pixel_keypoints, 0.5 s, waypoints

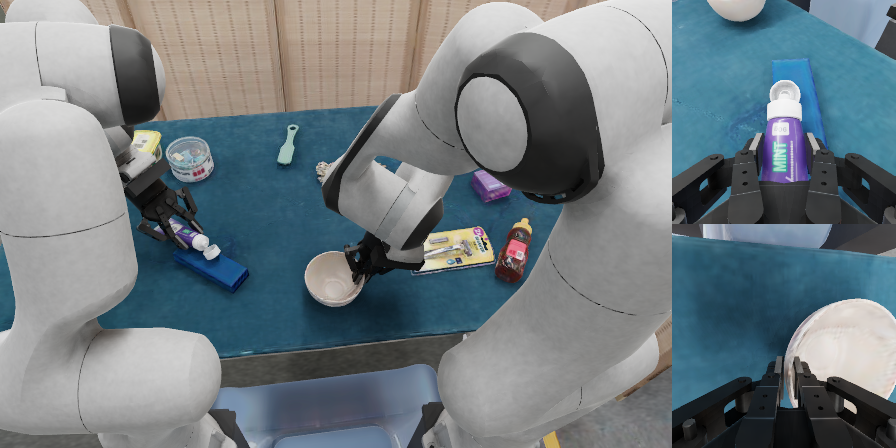R 52 105 965, -33 66 68, -94 -14 -33, 8. L -314 25 1017, 60 74 31, -56 66 -50, 36. Camera 871, 0 -62 -79

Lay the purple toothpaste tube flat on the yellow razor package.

R549521500529578499521576502 L313451490350520498357510481
